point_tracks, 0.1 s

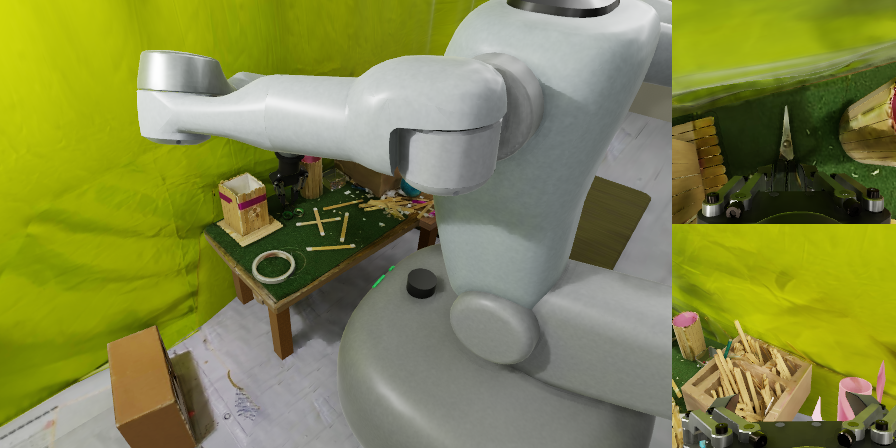R 326 -378 1114, -77 30 56, 30 -61 74, 97. L -123 -51 1129, -10 63 77, 88 -30 37, 22. Camera 687, 0 -78 -63
0: (511.8, 49.6, 1.047)
1: (462.8, 83.2, 1.071)
2: (466.5, 66.6, 1.157)
10: (289.0, 169.9, 1.037)
11: (295.4, 201.6, 1.137)
12: (280.3, 206.3, 1.121)

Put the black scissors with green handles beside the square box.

10: (288.7, 170.1, 1.037)
11: (293.7, 202.2, 1.135)
12: (281.4, 206.0, 1.123)
